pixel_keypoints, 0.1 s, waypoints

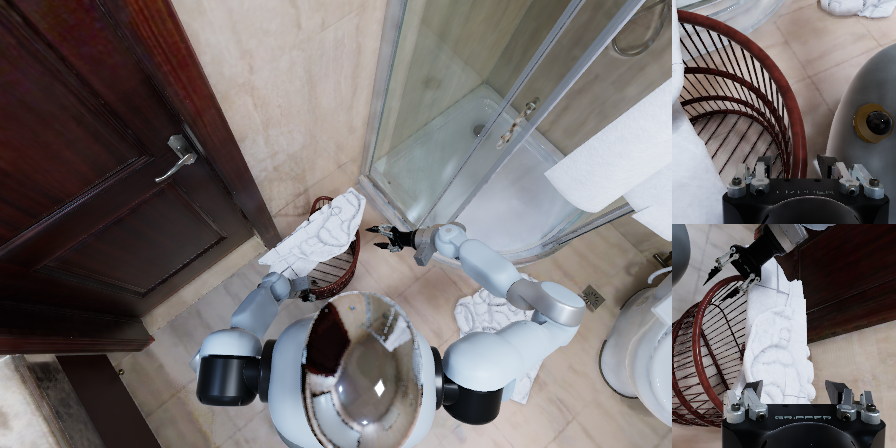R 124 46 1366, -75 -2 66, -45 -72 -53, 69. L -73 264 1567, 43 18 88, 20 94 -29, 49. Camera 1954, 1 -30 -95

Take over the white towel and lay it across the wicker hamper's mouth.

R565522500540535502529504498 L467597500485613499480584501
